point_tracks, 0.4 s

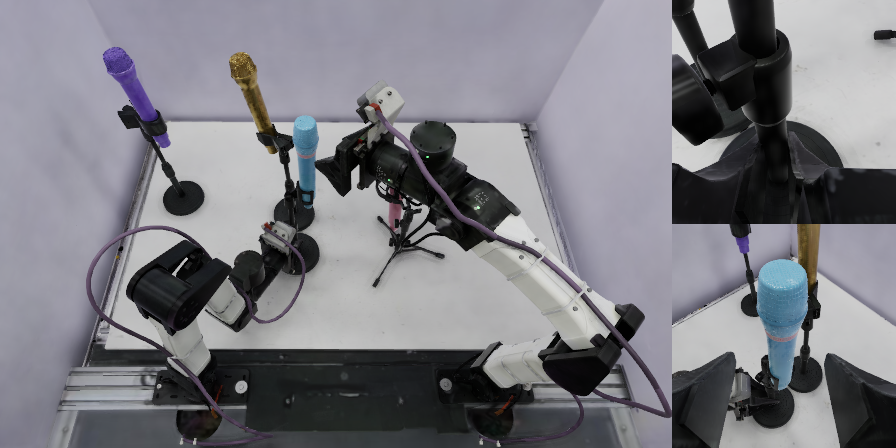R -2 -120 689, -77 -48 41, 63 -64 44, 68. L -96 39 1018, 50 -67 55, 87 43 -26, 15. Camera 960, 0 -51 -86
0: (395.3, 183.7, 0.640)
1: (317.5, 166.9, 0.670)
2: (351.4, 136.7, 0.708)
10: (267.9, 276.1, 0.951)
11: (302.9, 243.0, 1.013)
12: (290.7, 236.7, 1.023)

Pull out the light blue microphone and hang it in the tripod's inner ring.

0: (373.5, 169.7, 0.656)
1: (298.3, 152.9, 0.684)
2: (332.5, 124.1, 0.722)
10: (267.7, 276.0, 0.951)
11: (300.1, 241.6, 1.015)
12: (293.2, 238.0, 1.021)
